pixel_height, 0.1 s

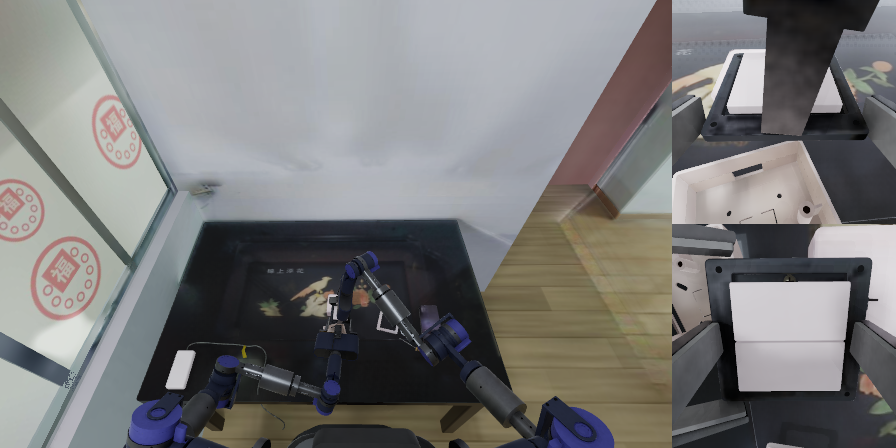R -13 1231 635, -14 99 1, 9 0 100, 70. L -17 1240 597, 9 38 92, 100 1 -10, 84. Camera 1316, -2 74 67, 100 3 0

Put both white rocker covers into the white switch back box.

R341312085500499500474 L340322077500500500484
